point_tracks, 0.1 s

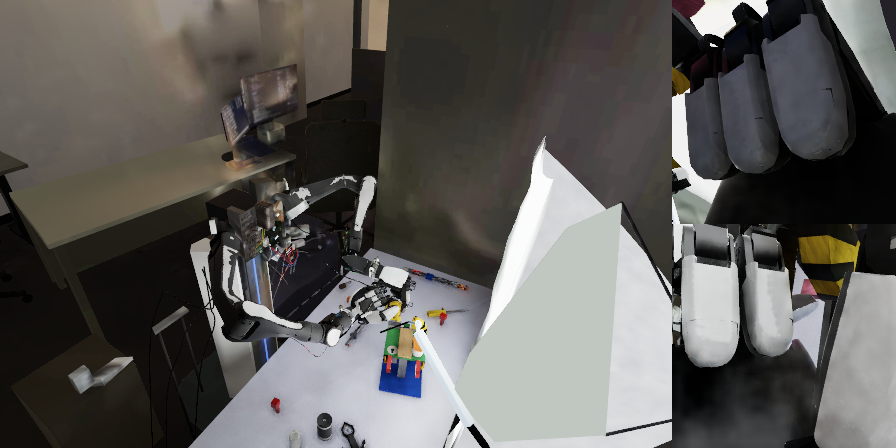R 188 253 1215, 96 19 -19, -26 49 -83, 14, tips 34 94 73, 35 54 77, 22 77 10, 38 76 -3, 52 74 -17. L 211 297 1333, 5 93 -36, 94 -17 -31, 14, tips 33 -89 73, 34 -47 74, 21 -71 12, 36 -70 -1, 51 -70 -13. Camera 1092, 0 -85 -53
0: (358.8, 297.1, 1.238)
1: (397.2, 302.1, 1.229)
2: (395.8, 309.4, 1.201)
3: (0.034, 0.094, 0.073)
4: (0.035, 0.054, 0.077)
5: (0.022, 0.077, 0.010)
6: (0.038, 0.076, -0.003)
7: (0.052, 0.074, -0.017)
10: (394.4, 276.6, 1.376)
11: (402.9, 310.7, 1.328)
12: (393.0, 311.7, 1.339)
13: (0.033, -0.089, 0.073)
14: (0.034, -0.047, 0.074)
15: (0.021, -0.071, 0.012)
16: (0.036, -0.070, -0.001)
17: (0.051, -0.070, -0.013)

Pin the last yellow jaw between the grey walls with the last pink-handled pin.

0: (358.8, 297.1, 1.238)
1: (396.9, 303.7, 1.223)
2: (396.0, 307.9, 1.206)
10: (394.6, 275.9, 1.377)
11: (401.7, 310.1, 1.331)
12: (395.9, 310.8, 1.337)
13: (0.033, -0.089, 0.072)
